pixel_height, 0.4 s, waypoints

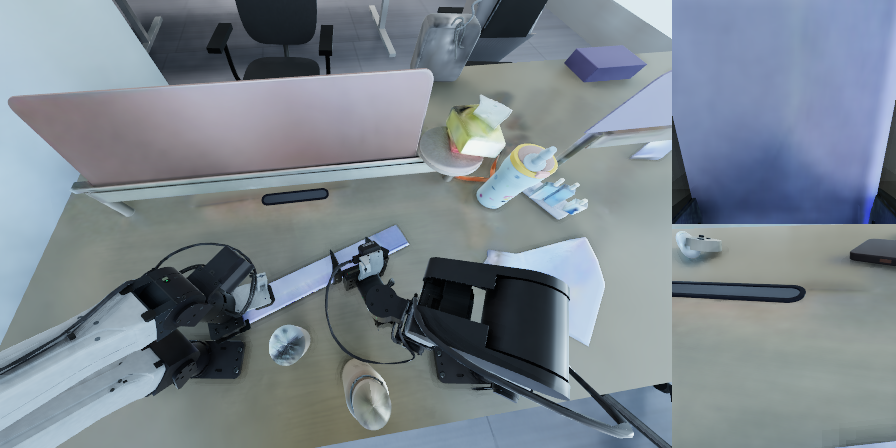R 41 530 186, -39 20 90, 92 7 38, 98. L -227 563 38, 1 100 -1, 44 -2 -90, 68. Camera 578, 1 90 44, 100 -1 0

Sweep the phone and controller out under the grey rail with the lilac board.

R350249049500500500501 L218291026503484501497
